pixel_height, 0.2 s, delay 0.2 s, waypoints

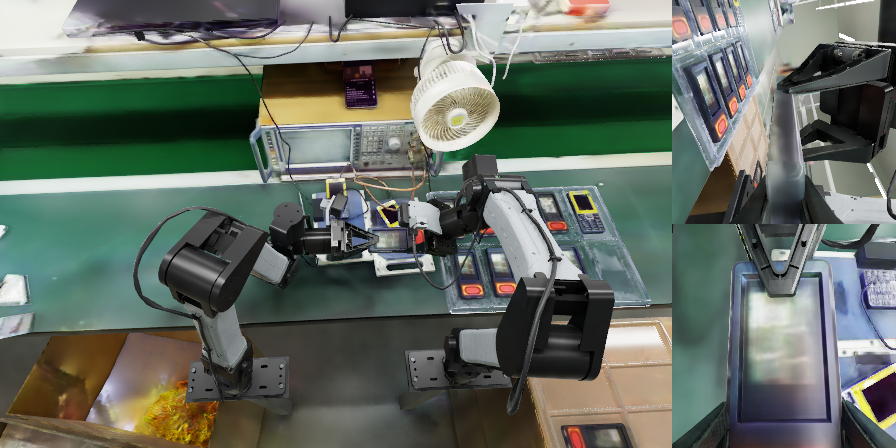R 142 687 374, -65 75 12, -2 -17 99, 54. L 64 695 374, 100 4 4, 5 -98 -18, 13. Camera 842, -2 86 51, 100 2 0

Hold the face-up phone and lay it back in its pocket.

R412236169500500500513 L372241144500500500494
